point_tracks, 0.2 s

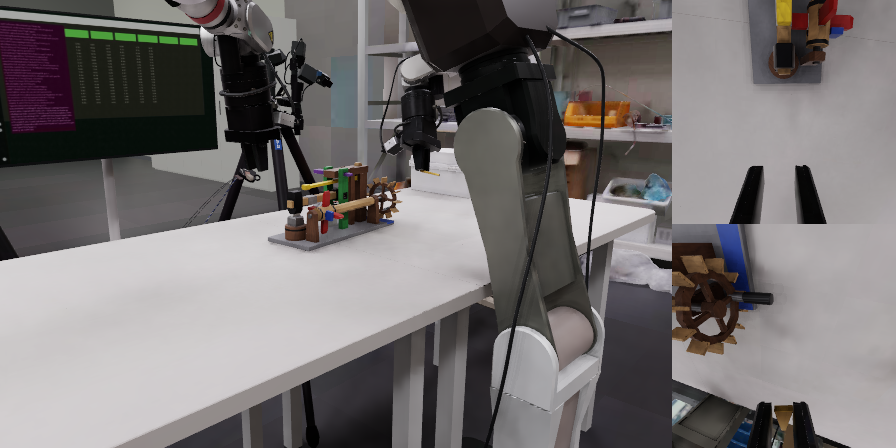R 220 -145 1342, 4 98 -20, 65 13 75, 14. L -159 -118 1055, 9 94 33, 76 15 -63, 22. Camera 316, 0 -97 -24
0: (420.2, 121.7, 1.366)
1: (419.8, 165.1, 1.329)
2: (427.0, 167.9, 1.355)
10: (247.1, 102.9, 1.016)
11: (262.9, 165.3, 1.042)
12: (248.8, 163.6, 1.068)

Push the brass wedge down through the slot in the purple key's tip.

0: (416.3, 111.2, 1.350)
1: (413.1, 153.7, 1.311)
2: (415.6, 156.8, 1.328)
10: (247.1, 102.8, 1.015)
11: (262.8, 165.2, 1.042)
12: (248.8, 163.6, 1.068)
